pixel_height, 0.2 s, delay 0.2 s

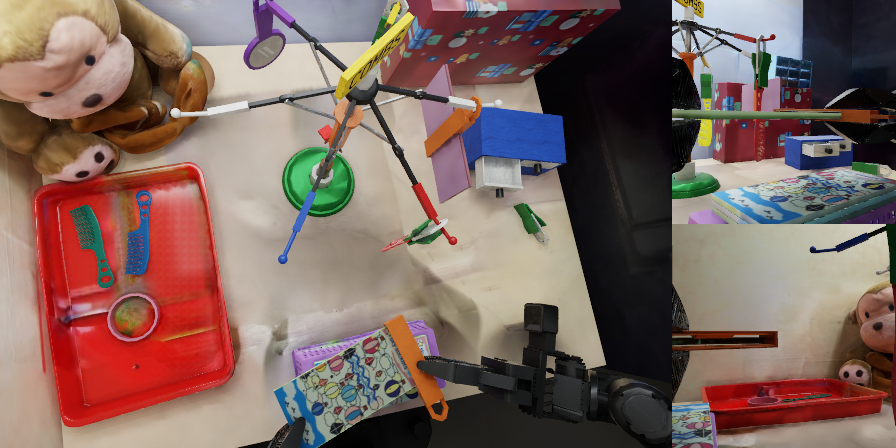R 230 567 -105, -98 -1 18, -1 100 0, 14. L 44 567 -179, 56 1 83, -1 100 0, 6. Camera 731, 17 97 18, 99 -17 0

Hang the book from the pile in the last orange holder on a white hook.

R421368164499500501486 L299425164500500500494
